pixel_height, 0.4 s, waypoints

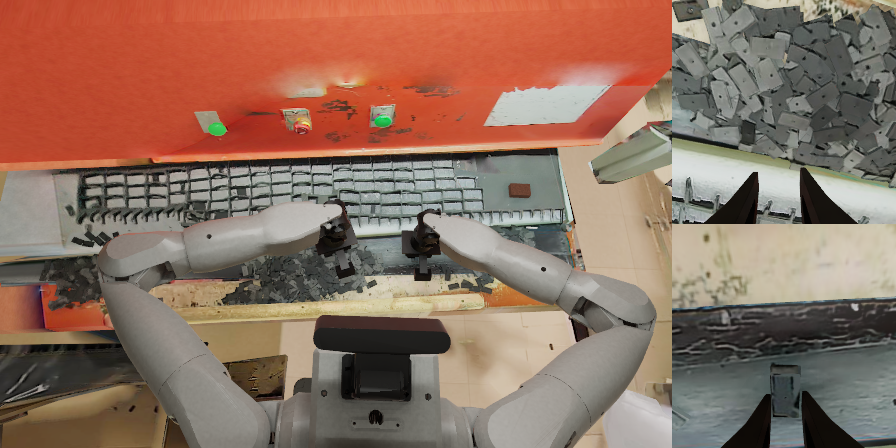R 223 1265 425, -1 100 0, -100 -1 3, 19. L -6 1174 407, 0 100 1, -95 0 -31, 25. Camera 1351, 0 93 38, 100 0 0

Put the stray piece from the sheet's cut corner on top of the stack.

R419250115500501499507 L334249177500500500501
